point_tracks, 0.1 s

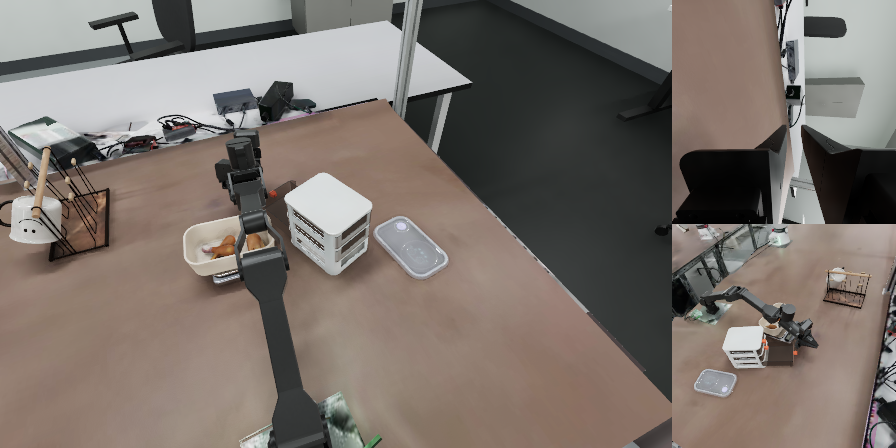R -234 -191 1026, -13 -52 84, 0 -85 -53, 14. Camera 736, 0 -67 -74
0: (249.5, 173.3, 0.925)
1: (253.2, 161.5, 1.035)
2: (251.8, 150.1, 1.017)

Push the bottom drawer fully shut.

0: (250.4, 173.0, 0.925)
1: (254.6, 161.0, 1.034)
2: (253.5, 151.9, 1.021)
